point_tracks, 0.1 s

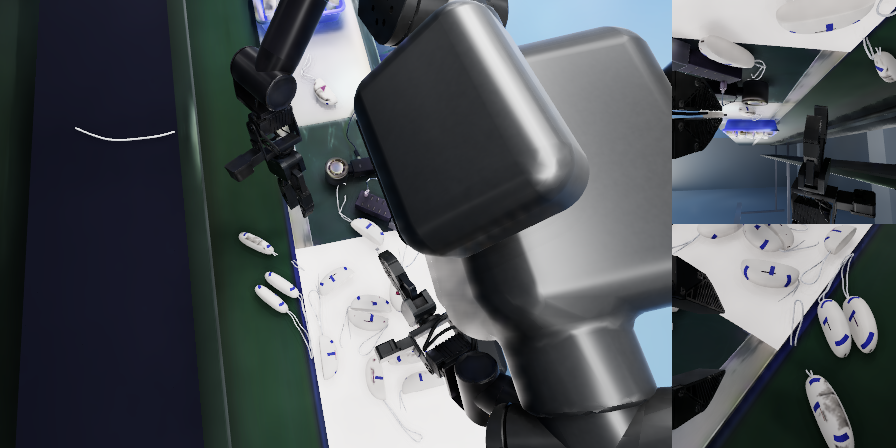R -88 -38 1013, 21 74 64, -63 -40 67, 51. L 114 77 936, -45 -76 46, -4 -50 -87, 6. Camera 1040, 0 -33 -94
0: (286.8, 169.1, 0.936)
1: (309.1, 214.3, 0.990)
2: (292.7, 203.5, 1.037)
10: (413.9, 302.3, 0.880)
11: (386.1, 255.3, 0.925)
12: (385.5, 260.1, 0.947)

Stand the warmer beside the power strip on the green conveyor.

0: (296.9, 174.0, 0.911)
1: (323.8, 214.0, 0.979)
2: (301.5, 206.4, 1.016)
10: (413.9, 302.2, 0.880)
11: (386.0, 255.8, 0.927)
12: (385.5, 259.5, 0.944)
